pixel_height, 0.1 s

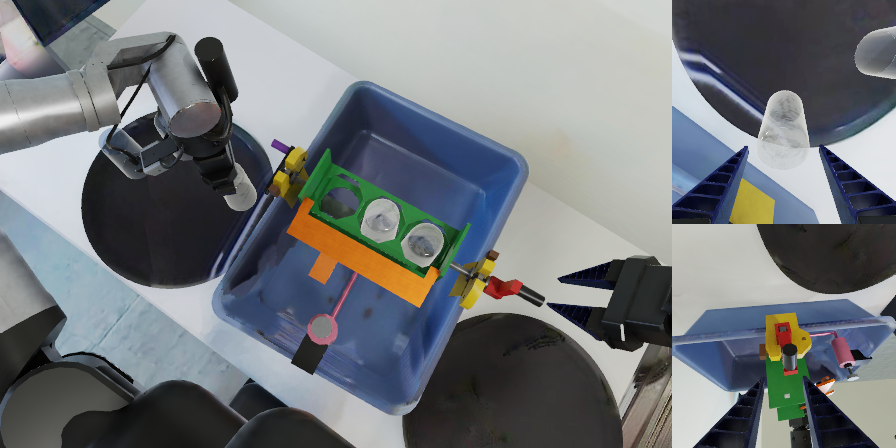R 310 665 89, -46 86 20, -51 -7 -86, 39. L -194 804 324, -3 100 -4, -27 3 96, 73. Camera 935, 0 96 27, 100 0 0

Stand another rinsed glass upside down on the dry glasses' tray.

R561294270500500500501 L227168153501500499501
